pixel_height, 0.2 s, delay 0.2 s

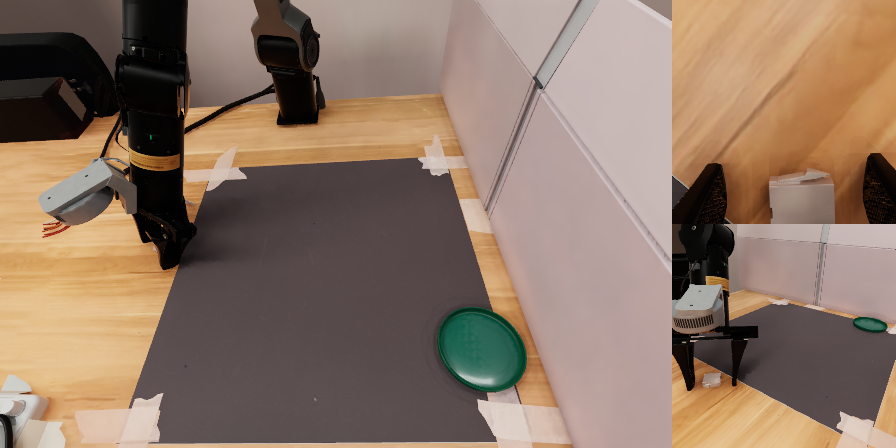R -277 359 265, -33 89 -31, -69 -1 72, 59. Camera 370, -6 78 63, 100 8 0

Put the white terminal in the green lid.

R166242010502501497459
